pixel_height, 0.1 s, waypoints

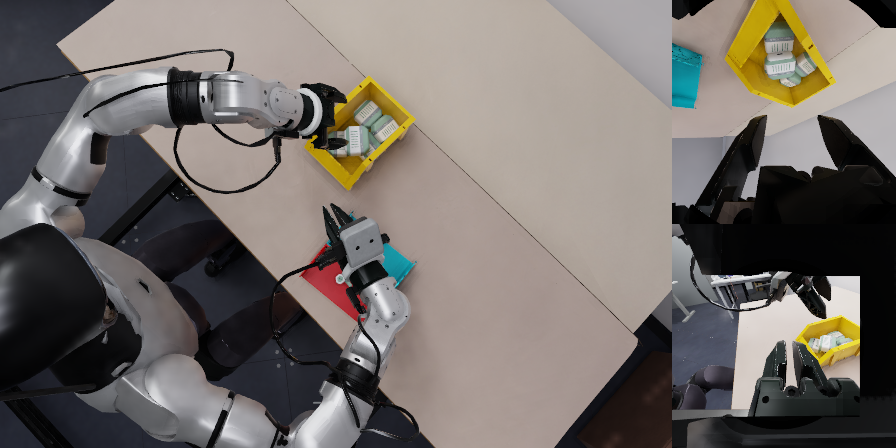R -11 672 131, -46 26 85, 89 12 45, 8. L 7 683 276, 57 80 19, -3 -21 98, 58. Camera 838, -1 99 17, 100 1 0

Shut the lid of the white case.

done
